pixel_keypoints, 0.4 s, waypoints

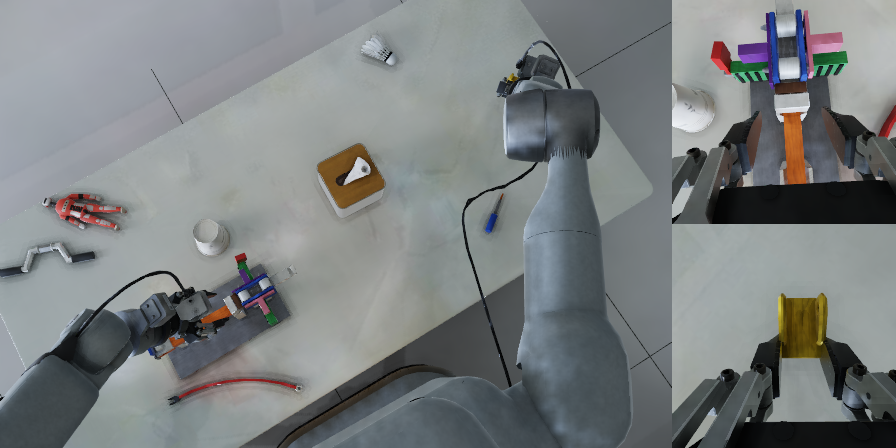R 396 -299 1432, 11 -24 96, 94 33 -3, 30. L -225 161 1219, 43 -4 90, 51 84 -20, 50. Camera 1365, 0 -24 -97

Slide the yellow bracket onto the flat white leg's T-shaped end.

R666326472653327476660337477 L343642500393651499374600500
